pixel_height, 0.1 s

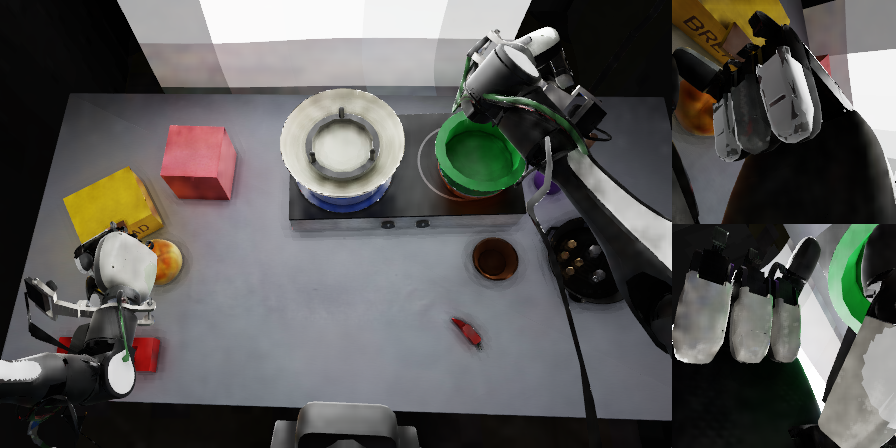R 267 659 410, -3 98 -17, -33 -17 -93, 36, tips 44 103 67, 46 40 73, 26 75 5, 39 74 -10, 51 73 -28. L -409 780 215, -56 82 13, 24 1 97, 0, tips 21 -84 72, 19 -57 73, 18 -73 13, 35 -73 3, 51 -72 -7. Camera 870, -3 93 36, 100 4 0

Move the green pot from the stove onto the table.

R515117200498496502506t500500500i500501500 L099275090t500500500
